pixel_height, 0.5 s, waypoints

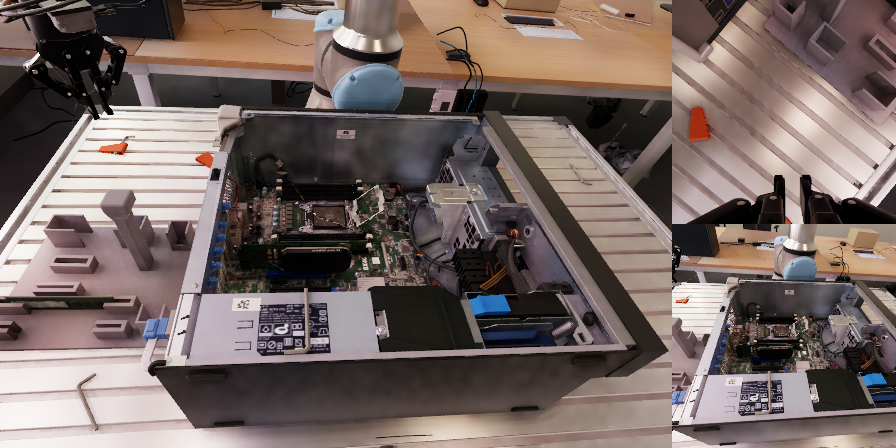R -355 333 545, 1 100 0, -73 1 -68, 15. Camera 484, 5 73 69, 100 -7 0

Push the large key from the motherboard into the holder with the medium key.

R081088218499457501499
